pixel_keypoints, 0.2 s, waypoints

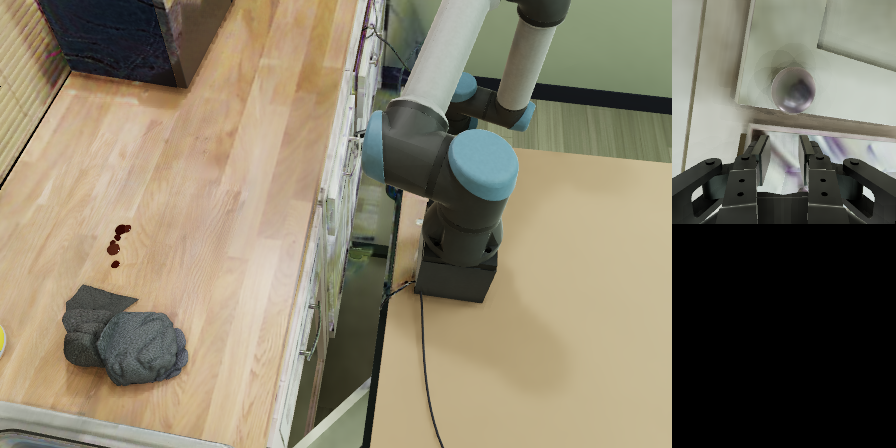R 68 -219 1548, -98 21 -5, 22 91 -37, 24. Camera 959, 0 -56 -83

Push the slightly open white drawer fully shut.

R569362499523363500527388498
